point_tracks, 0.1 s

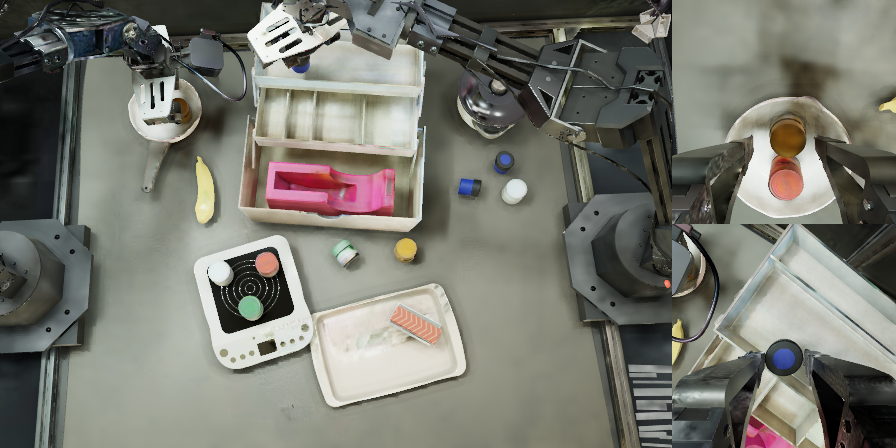R -51 -242 845, -17 3 98, 83 -53 16, 30. L -267 -202 996, 13 26 96, 12 96 -27, 51. Camera 943, 0 -27 -96
0: (310.8, 20.9, 0.727)
1: (284.6, 60.6, 0.841)
2: (314.7, 43.4, 0.849)
10: (143.9, 65.4, 0.880)
11: (176.2, 121.6, 0.986)
12: (174.2, 83.1, 1.005)

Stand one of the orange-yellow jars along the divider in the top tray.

0: (309.3, 31.2, 0.748)
1: (288.7, 68.5, 0.864)
2: (311.9, 54.8, 0.870)
10: (144.8, 69.5, 0.885)
11: (175.8, 125.9, 0.990)
12: (174.4, 88.0, 1.010)
